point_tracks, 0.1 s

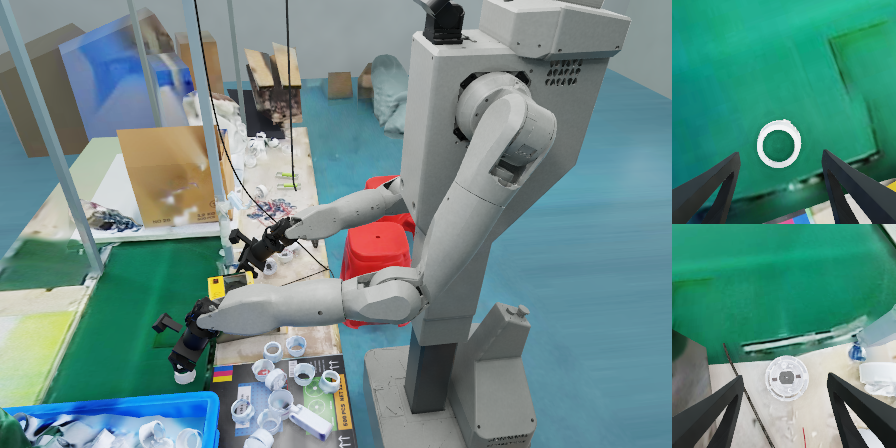R -296 136 1453, -72 53 44, 6 -59 81, 71. L -392 347 1220, -47 66 59, 24 -55 80, 69. Base. Camera 1024, 0 -83 -56
0: (265.4, 248.4, 1.400)
1: (236.3, 278.4, 1.416)
2: (242.8, 258.8, 1.489)
10: (198.0, 333.9, 1.149)
11: (192.6, 345.3, 1.255)
12: (175.6, 372.0, 1.184)
base: (0.000, 0.000, 0.000)

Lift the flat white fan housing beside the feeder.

0: (265.8, 248.8, 1.401)
1: (236.9, 279.0, 1.417)
2: (243.4, 259.2, 1.491)
10: (198.2, 334.4, 1.148)
11: (192.9, 345.8, 1.254)
12: (176.0, 372.5, 1.183)
